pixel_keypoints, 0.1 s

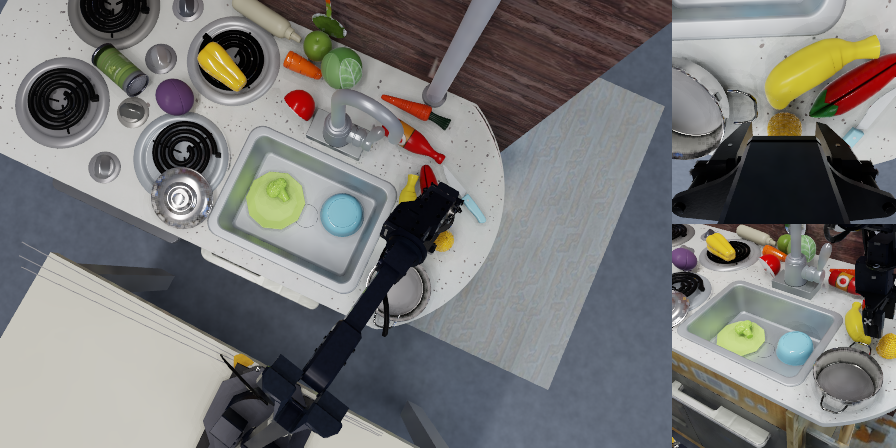R 146 9 786, 14 19 97, 45 -88 11, 50. Camera 905, 0 -10 -99

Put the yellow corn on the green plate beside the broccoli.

R622501512598545514617488512
